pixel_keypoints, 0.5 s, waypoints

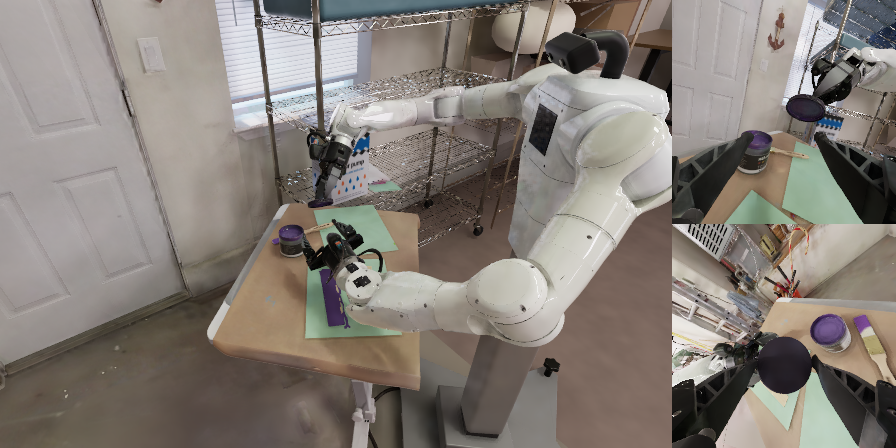R -42 -65 1021, -31 91 -28, -33 17 93, 70. L -37 22 975, -42 -54 73, 88 -44 17, 84. Camera 666, 0 -84 -54

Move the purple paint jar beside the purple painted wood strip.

R490410488483475541469466516 L499563530494523547458548522
